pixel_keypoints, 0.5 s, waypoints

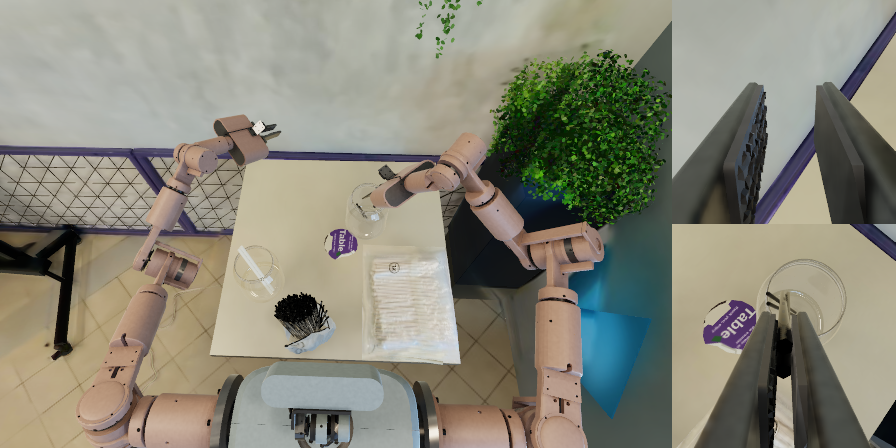R 127 -96 1021, -25 -2 97, 79 -58 20, 5. L -198 -298 1182, 59 -37 72, 57 82 -4, 18. Camera 1239, 0 -49 -87

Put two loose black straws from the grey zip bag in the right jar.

R550456665535460650539457648 L411375502444373502435354502
